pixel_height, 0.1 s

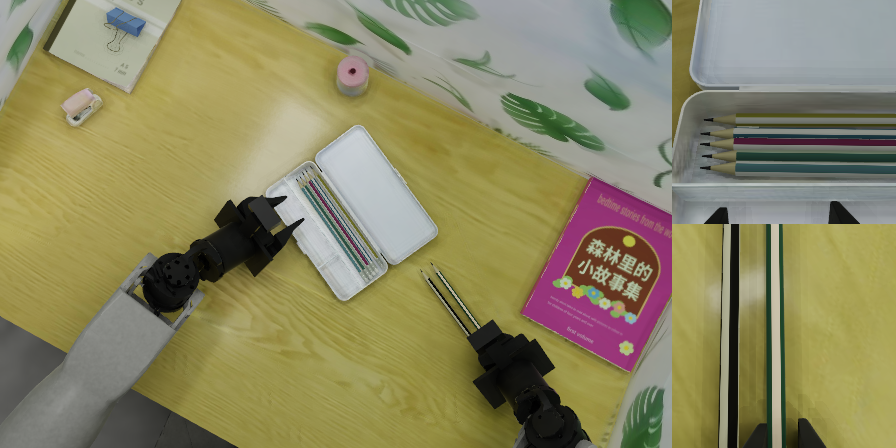R 221 1077 -57, -26 79 55, 80 -14 58, 12. L -71 1058 124, 70 52 50, 58 0 -81, 39. Camera 1092, 0 99 10, 100 0 0

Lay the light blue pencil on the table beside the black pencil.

R489336028500500500499 L288212035500500500501
